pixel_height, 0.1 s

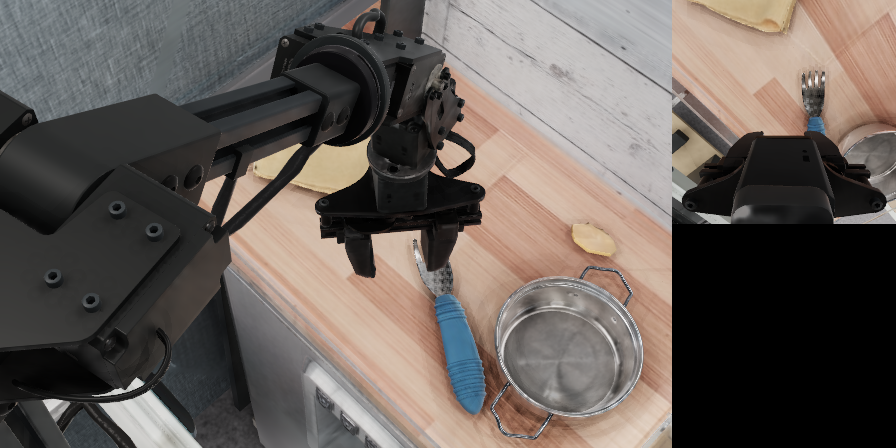R 40 535 302, 4 99 -10, 100 -3 9, 32. Camera 609, 0 86 52, 100 0 0

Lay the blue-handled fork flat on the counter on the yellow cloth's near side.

R425265059497498501501
